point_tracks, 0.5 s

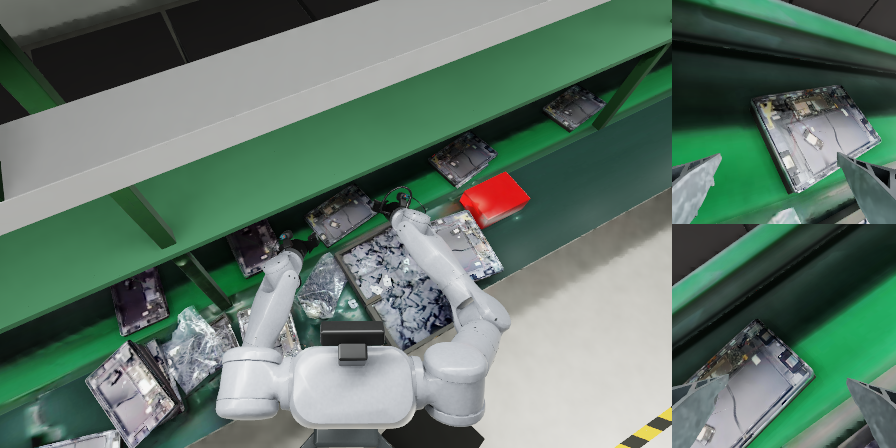R 175 -67 1338, -19 -31 93, 94 22 26, 78. L -106 48 1290, 16 -39 91, 90 -32 -30, 78. Camera 1292, -1 -48 -88
0: (397.0, 214.9, 1.226)
1: (372.8, 201.7, 1.325)
2: (398.1, 208.3, 1.351)
10: (295.7, 254.5, 1.181)
11: (317.7, 233.7, 1.275)
12: (292.4, 242.7, 1.304)

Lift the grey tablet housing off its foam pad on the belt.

0: (385.2, 208.3, 1.316)
1: (363.7, 193.3, 1.409)
2: (386.1, 202.2, 1.441)
10: (311.6, 250.0, 1.252)
11: (328.9, 226.3, 1.340)
12: (312.5, 244.3, 1.382)
